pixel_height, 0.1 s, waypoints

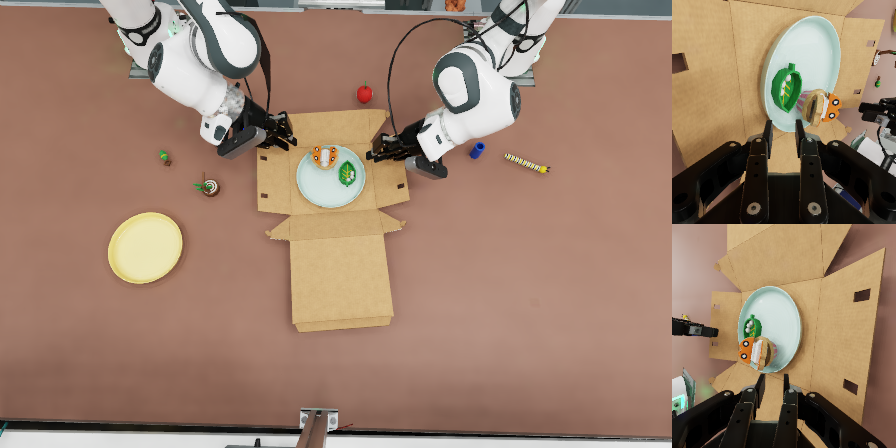R -120 832 493, 59 81 -1, -80 59 -12, 26. L 96 846 463, -69 72 6, -73 -68 -9, 27. Camera 927, 0 95 32, 100 0 0

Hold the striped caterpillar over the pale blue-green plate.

R273135120491491511499 L398151091513490497501
